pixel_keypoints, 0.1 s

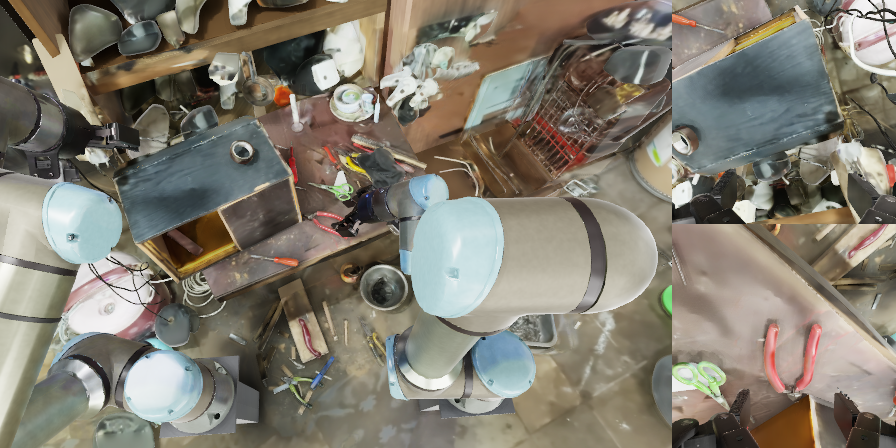R 13 -22 1019, -56 13 82, -43 80 -42, 70. L -395 -134 688, -2 -1 100, -100 7 -2, 88. Camera 954, -2 -48 -88

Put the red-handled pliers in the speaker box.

R534478504513467505496511502
